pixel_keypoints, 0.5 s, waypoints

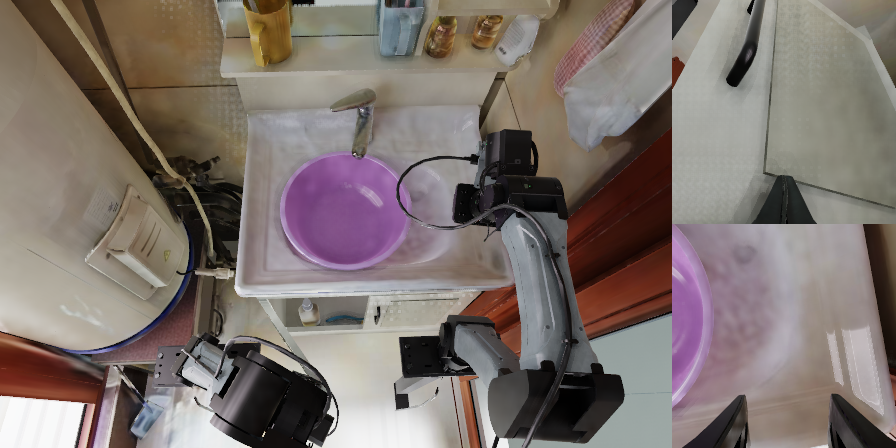R 258 -30 752, 7 1 100, 99 11 -7, 40. L -74 369 938, 17 7 98, -94 -28 18, 0. Camera 847, -1 -46 -89

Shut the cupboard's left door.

R656471500617474500652479500 L481727533485694530493697531
